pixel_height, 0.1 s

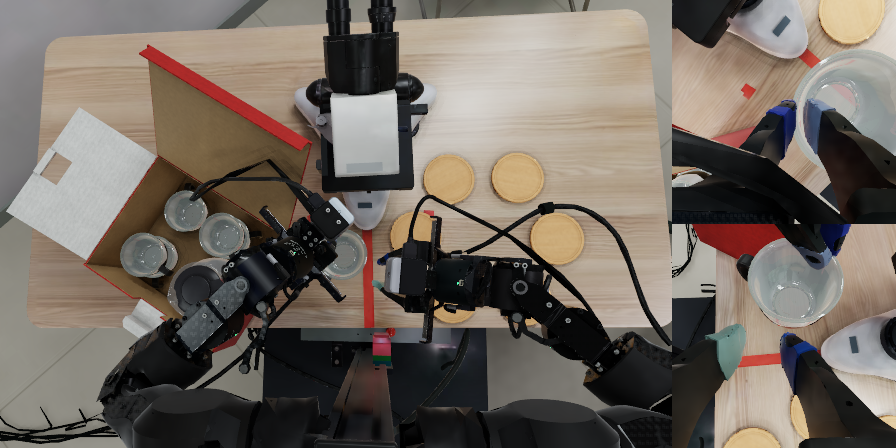R 12 716 30, -78 62 11, 11 -4 99, 24. L -65 739 85, 36 87 34, 65 2 -76, 5. Camera 926, -7 99 14, 100 7 0

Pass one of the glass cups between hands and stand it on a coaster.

R377274209500498501501 L335236187501502500495
